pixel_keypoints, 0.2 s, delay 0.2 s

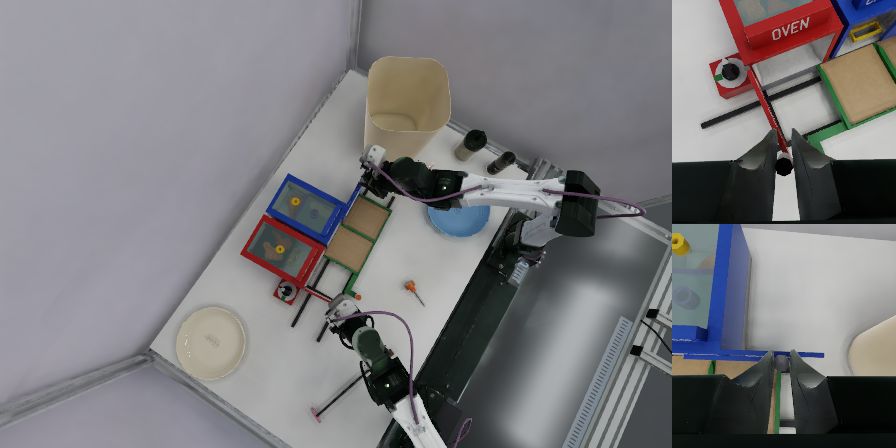R 74 -124 870, -78 -28 56, 44 -88 16, 13. L -2 208 816, -57 -56 60, 76 -64 13, 12. Camera 986, 0 -18 -98

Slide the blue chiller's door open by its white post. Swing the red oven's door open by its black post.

R568438508531424511535415508 L505714485493644491485648494
